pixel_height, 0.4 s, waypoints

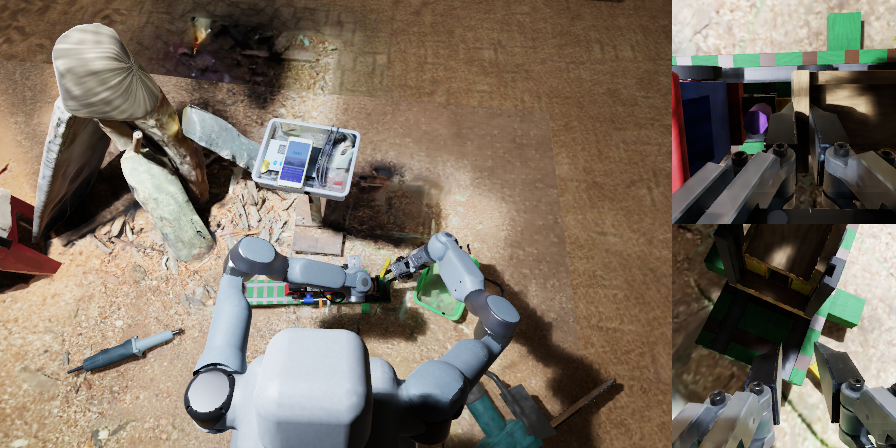R 201 1469 406, -54 83 -13, -41 -13 90, 23. L 61 1446 378, 0 97 24, 100 0 0, 8. Camera 1568, 0 92 40, 100 0 0

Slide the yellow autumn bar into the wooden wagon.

R387269075520464470501 L352283122500500500492
